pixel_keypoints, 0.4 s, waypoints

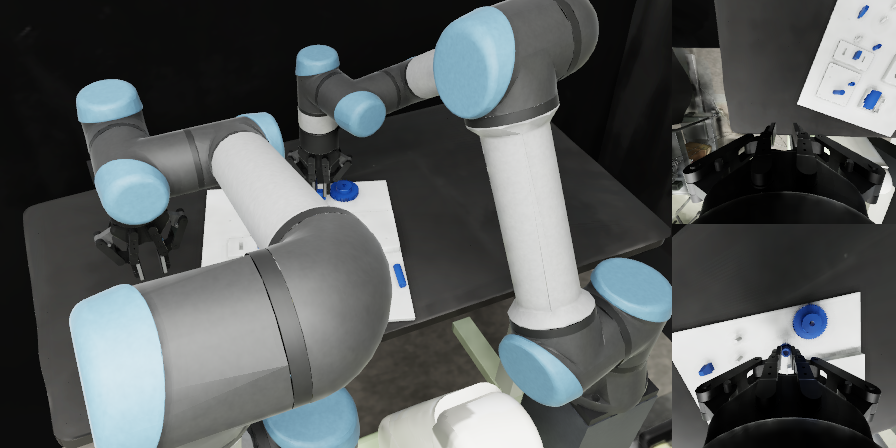R -32 -76 1428, 0 74 67, 99 8 -10, 14. L -279 61 1057, 0 73 68, 91 -28 30, 27. Camera 974, 0 -73 -68

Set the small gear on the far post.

R474359493471431493480432494 L301471500332552501300568499
